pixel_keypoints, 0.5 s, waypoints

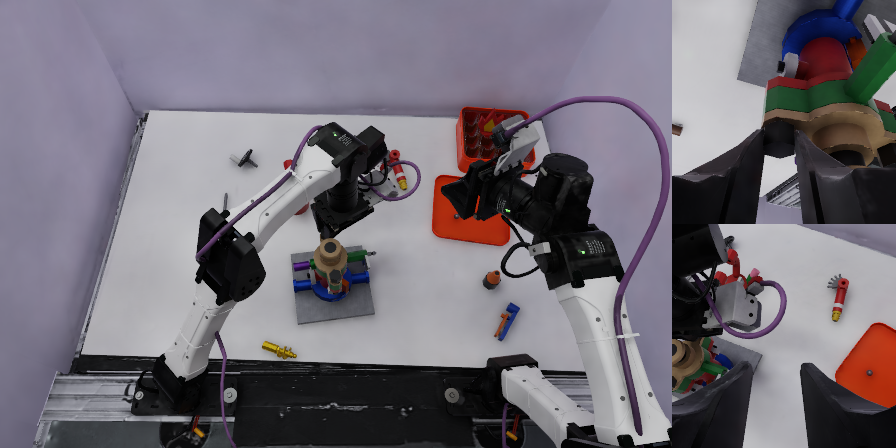R 205 -67 768, -53 -52 67, 85 -37 39, 34. L -16 15 930, 3 49 87, 51 74 -43, 21. Camera 965, 0 -51 -86

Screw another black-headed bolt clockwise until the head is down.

R676495500609448501631434499 L492463502494522501491501500
